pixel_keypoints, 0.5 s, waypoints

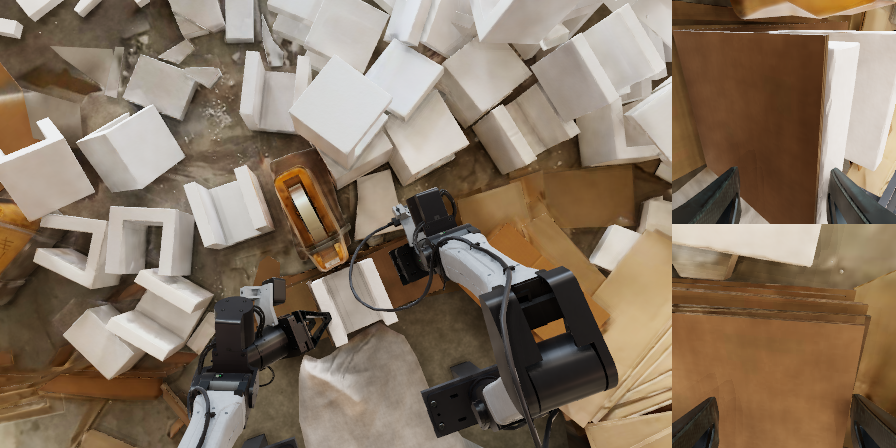R 156 68 935, -10 14 98, 91 -38 15, 69. L -36 171 848, 69 -24 68, 61 -31 -73, 46. Camera 970, 0 -8 -100

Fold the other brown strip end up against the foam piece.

R594545495550570489591540499 L426687503488640510469650503
